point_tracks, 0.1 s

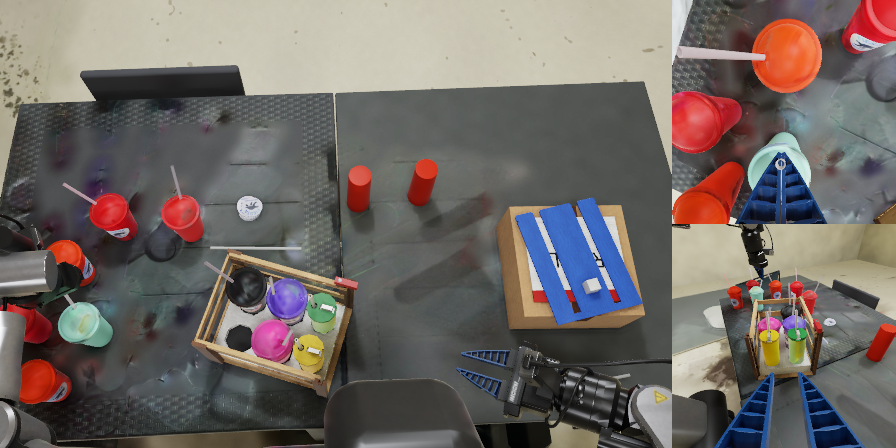R 219 235 976, -88 -18 45, 36 -86 36, 23. L -549 137 1168, -18 19 97, 88 -42 24, 0. Camera 1308, -1 -38 -92
0: (540.6, 385.6, 0.922)
1: (463.1, 376.1, 0.968)
2: (470.3, 351.8, 0.983)
10: (44.3, 286.9, 1.053)
11: (67.7, 289.9, 1.171)
12: (57.7, 294.4, 1.166)

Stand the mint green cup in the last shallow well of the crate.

0: (540.6, 385.7, 0.922)
1: (463.0, 376.3, 0.968)
2: (470.4, 351.5, 0.983)
10: (38.2, 282.4, 1.030)
11: (62.8, 285.9, 1.148)
12: (52.7, 290.4, 1.144)
